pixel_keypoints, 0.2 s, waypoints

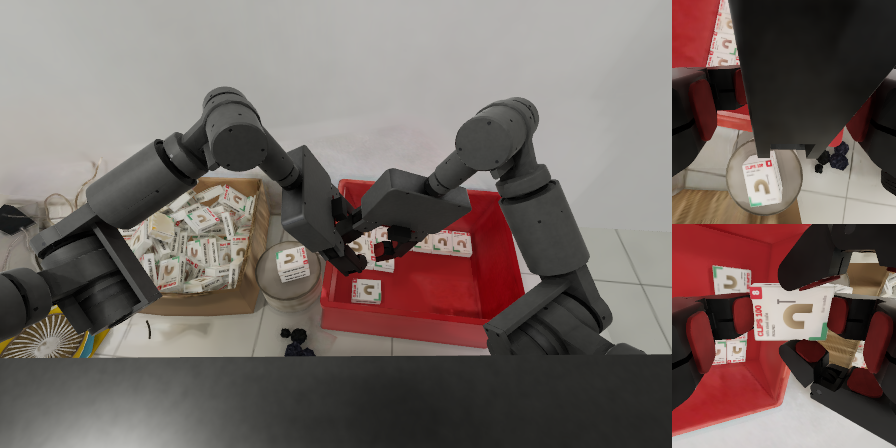R 58 67 786, -40 45 80, -92 -18 -35, 61. L 52 62 773, 44 48 76, 1 84 -54, 42. Base. Camera 968, -1 -57 -82

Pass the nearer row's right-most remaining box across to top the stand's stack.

R547509498541545504502534492 L499503499522552503521524496 B500500500
